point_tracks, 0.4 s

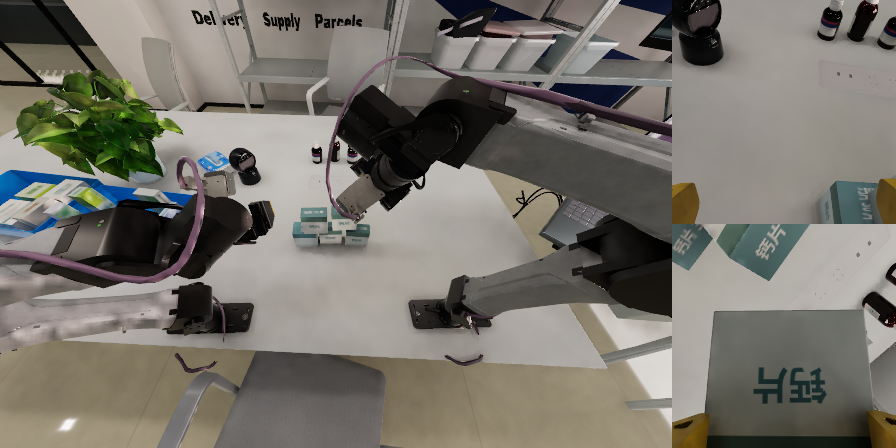R 88 -90 429, -4 -2 100, -66 -75 -5, 64. L -202 -32 425, 3 -46 89, 99 -13 -10, 79. Camera 547, 1 -58 -82
0: (392.4, 171.0, 0.310)
1: (386.2, 198.4, 0.431)
2: (362.4, 170.6, 0.428)
10: (214.8, 237.7, 0.319)
11: (267.5, 206.7, 0.420)
12: (226.3, 212.6, 0.430)

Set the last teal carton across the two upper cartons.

0: (337.5, 184.7, 0.288)
1: (353.9, 187.4, 0.407)
2: (318.7, 183.6, 0.405)
10: (172.5, 208.8, 0.306)
11: (241.1, 198.7, 0.419)
12: (199.2, 204.9, 0.426)
